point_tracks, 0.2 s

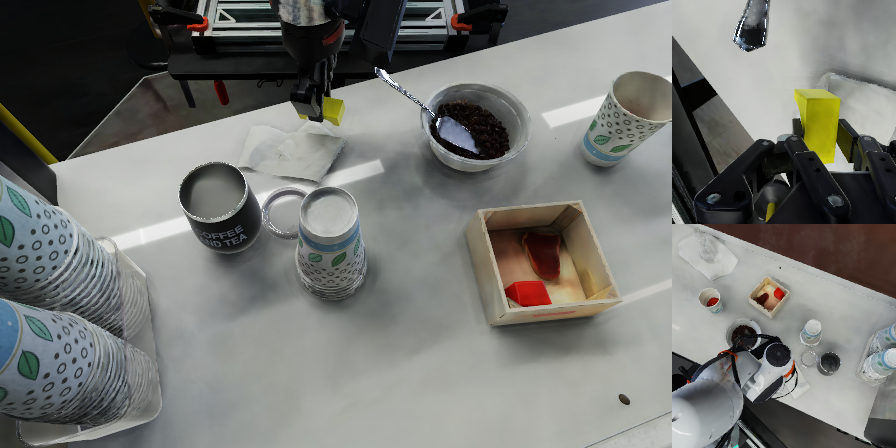R -23 -171 613, 3 41 91, -25 88 -39, 31. Camera 532, -2 -46 -89
0: (313.1, 36.0, 0.503)
1: (324.5, 90.5, 0.623)
2: (314.8, 118.5, 0.603)

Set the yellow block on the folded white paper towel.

0: (315.3, 47.8, 0.515)
1: (324.5, 103.8, 0.631)
2: (318.6, 121.2, 0.618)
